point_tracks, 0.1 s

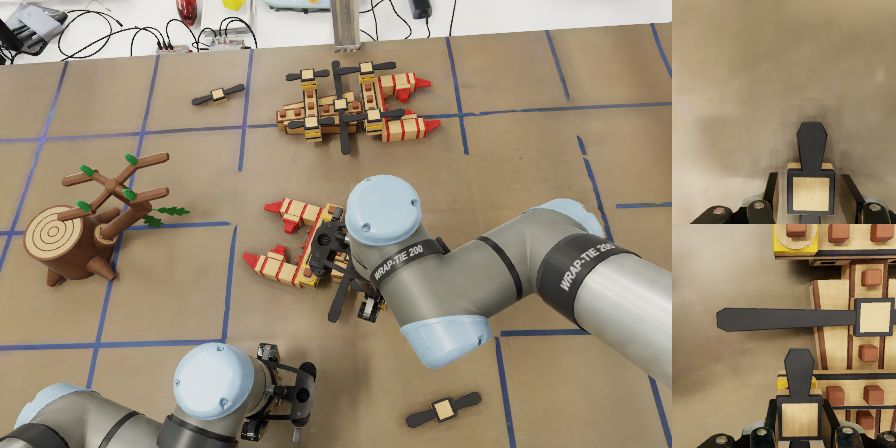R 70 112 711, 8 41 91, 33 -87 37, 31. L -109 286 726, 7 41 91, -14 91 -40, 45. Camera 786, -7 -41 -91
0: (379.7, 268.4, 0.602)
1: (373.9, 305.9, 0.701)
2: (382.9, 277.4, 0.720)
10: (254.2, 388.8, 0.617)
11: (267.5, 414.0, 0.713)
12: (275.2, 373.1, 0.739)

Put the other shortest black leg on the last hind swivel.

0: (379.7, 268.4, 0.602)
1: (376.7, 297.1, 0.707)
2: (380.2, 285.9, 0.714)
10: (254.2, 389.0, 0.617)
11: (269.9, 401.5, 0.721)
12: (272.9, 385.4, 0.731)
